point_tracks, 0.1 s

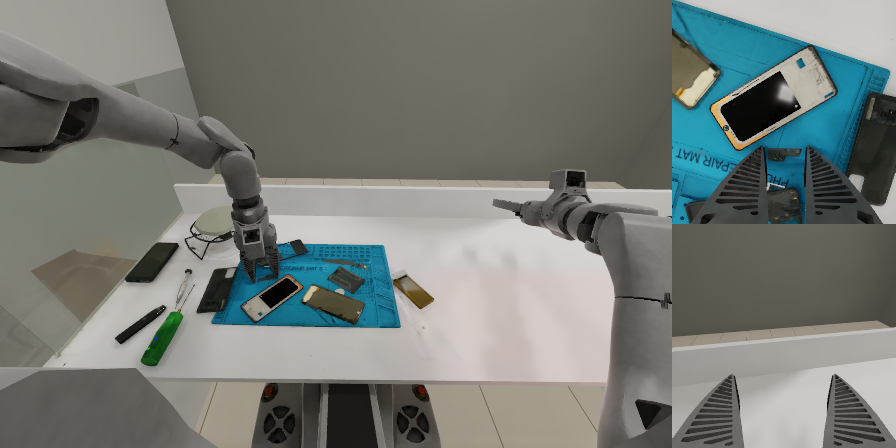R 512 -53 753, 19 -18 97, 98 12 -17, 119. L -200 144 758, 1 80 59, -96 16 -21, 52. Base. Camera 581, 0 -81 -59
0: (544.4, 210.8, 0.637)
1: (493.4, 202.4, 0.765)
2: (548.0, 207.8, 0.742)
10: (257.0, 242.8, 0.687)
11: (251.4, 278.2, 0.750)
12: (277.7, 272.9, 0.766)
base: (0.000, 0.000, 0.000)

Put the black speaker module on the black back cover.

0: (544.3, 210.8, 0.637)
1: (493.4, 202.4, 0.765)
2: (548.0, 207.7, 0.742)
10: (256.8, 242.8, 0.687)
11: (252.0, 278.1, 0.751)
12: (276.8, 273.1, 0.765)
base: (0.000, 0.000, -0.001)
